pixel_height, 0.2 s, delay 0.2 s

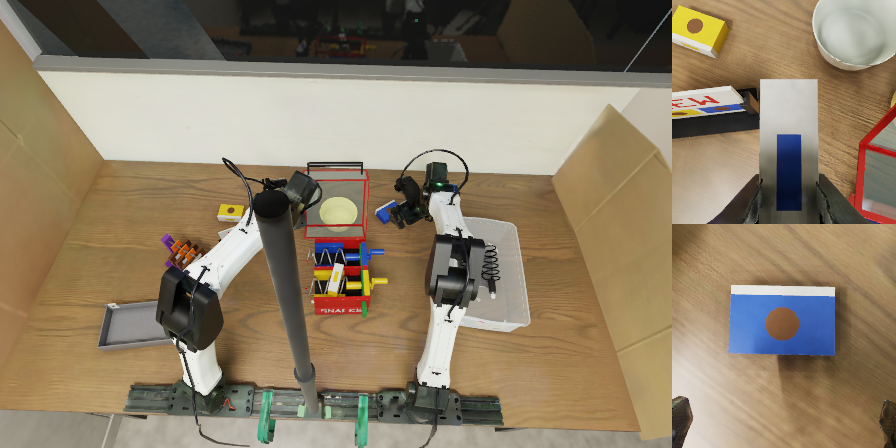R 226 929 640, -28 87 40, 82 1 57, 92. L -128 811 533, -20 82 53, 95 3 32, 24. Camera 1008, 2 84 54, 100 -2 0

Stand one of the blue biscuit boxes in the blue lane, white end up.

R404212079500500500501 L320239189520498498476
